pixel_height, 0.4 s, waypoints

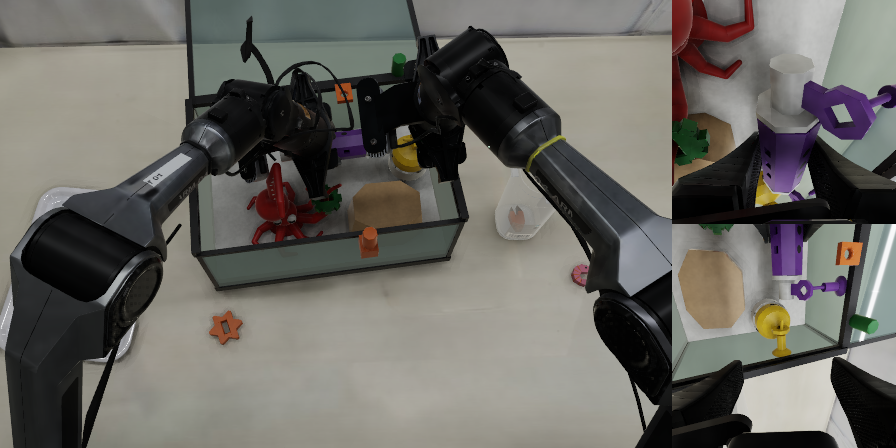R 104 644 421, 0 93 37, -13 -36 92, 74. L -22 743 446, 34 89 31, -14 -28 95, 37. Camera 852, -1 92 40, 100 1 0

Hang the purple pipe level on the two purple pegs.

R428122207500500500501 L328145108497501500463
